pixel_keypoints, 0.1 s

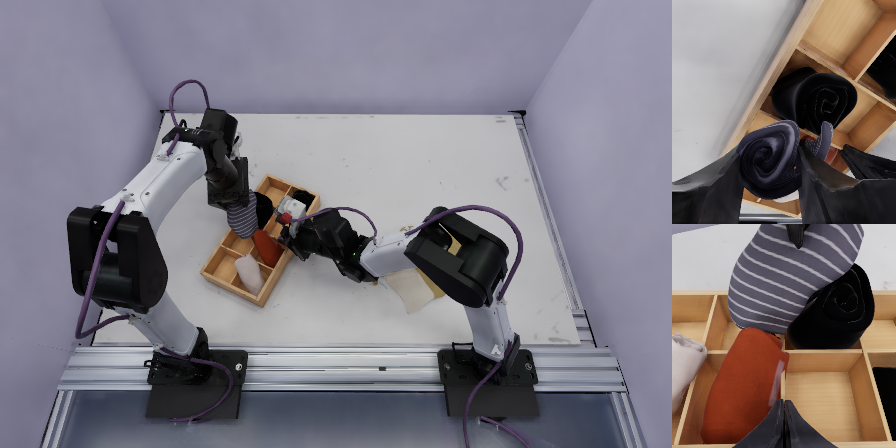R -129 35 884, -86 -21 47, 43 -80 42, 3. L -231 -46 861, 0 21 98, 100 -10 2, 37. Camera 860, 0 -46 -89

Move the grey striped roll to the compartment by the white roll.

R488540500444526502447518498 L381447486399473486391474487
